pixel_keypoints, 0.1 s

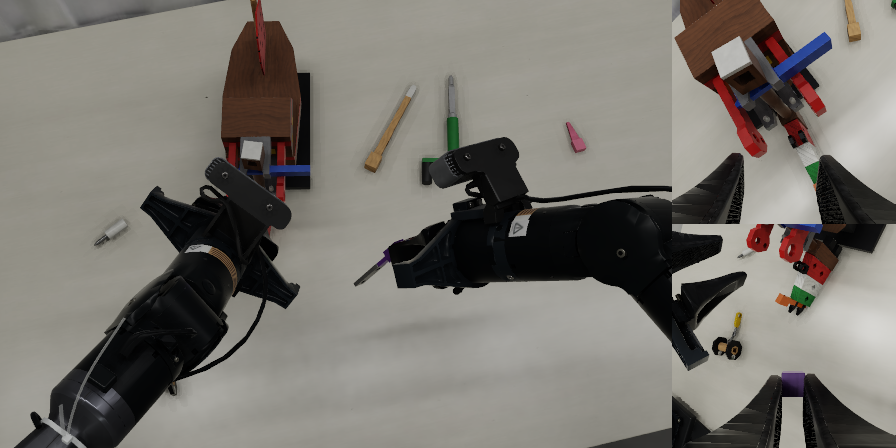R 67 26 690, -64 8 76, 73 -23 64, 11. L -98 -3 758, 10 -35 93, 80 58 13, 39. Camera 904, 0 -33 -94

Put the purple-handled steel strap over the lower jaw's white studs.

R676500538561524530575529520 L373567500428525501377470500
